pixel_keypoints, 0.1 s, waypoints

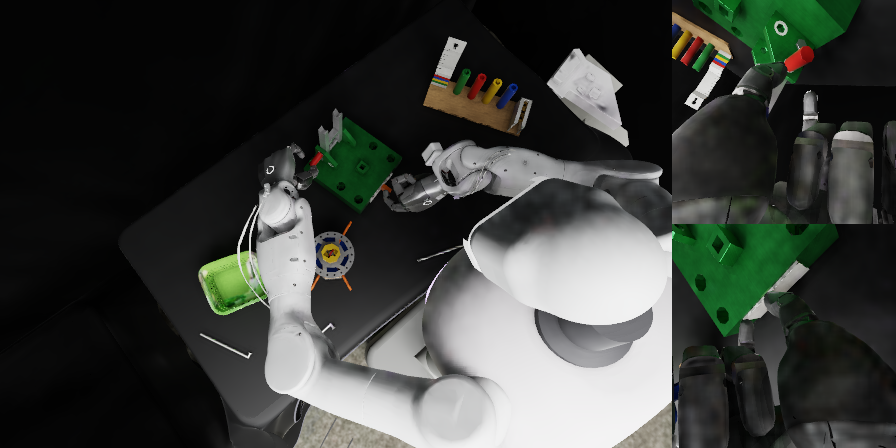R 139 -96 1171, -62 -35 70, 61 -78 15, 25, tips -43 -79 195, -40 -112 195, -22 -78 94, -2 -80 88, 17 -86 79. L -71 -151 1134, 38 -16 91, -67 -73 15, 30, tips -52 77 191, -51 117 191, -27 82 91, -7 83 86, 12 89 76. Camera 1208, -1 -20 -98

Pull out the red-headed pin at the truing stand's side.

R589466501548456499560432500t500500500i500500500 L450408500468396499479414501t500500500i500501500
